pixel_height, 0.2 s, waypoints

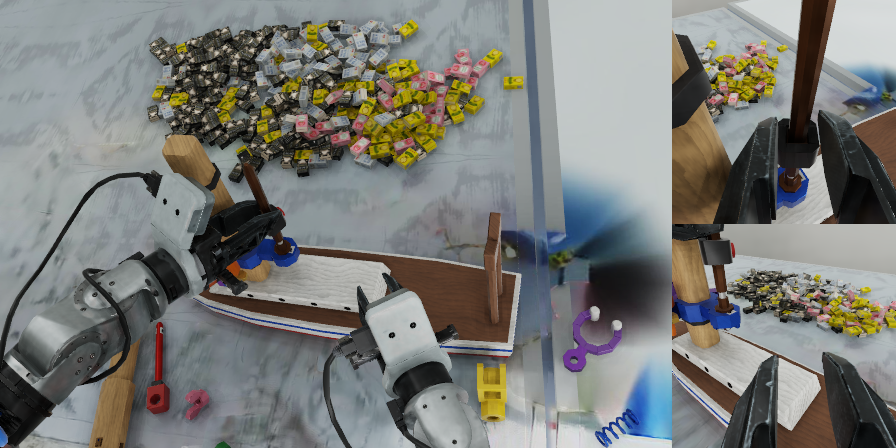R -89 595 333, -36 7 93, 93 0 36, 22. L -191 537 400, 68 27 68, 71 -1 -70, 20. Camera 717, -17 81 56, 98 21 0

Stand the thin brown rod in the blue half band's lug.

R375288122500500500501 L261206187502499500501
